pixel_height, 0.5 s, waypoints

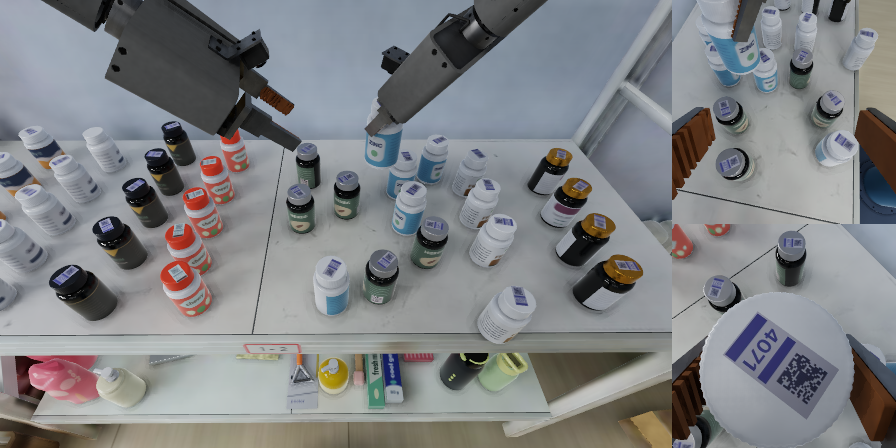R 69 235 402, -45 82 35, 62 0 79, 50. L -57 190 319, 73 67 13, 18 0 -98, 66. Base. Head 0 49. Camera 453, 0 75 66, 100 0 0

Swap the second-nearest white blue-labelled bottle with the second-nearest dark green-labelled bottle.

R336192124500494500486 L284121264500500500501 B500500500 E500499
